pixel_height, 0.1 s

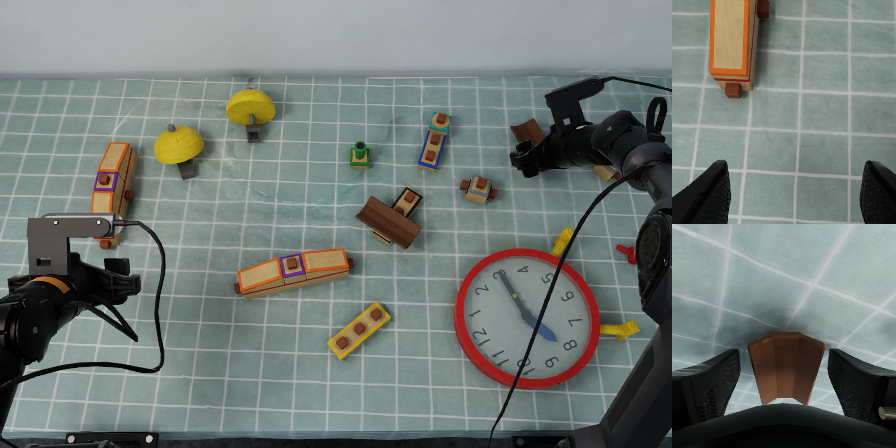R 327 833 494, -17 88 45, -93 0 -36, 71. L -301 702 247, 0 82 57, 100 0 0, 54. Camera 852, 0 92 40, 100 0 0

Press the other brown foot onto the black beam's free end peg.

R537151018500500500461 L100268150500500500501
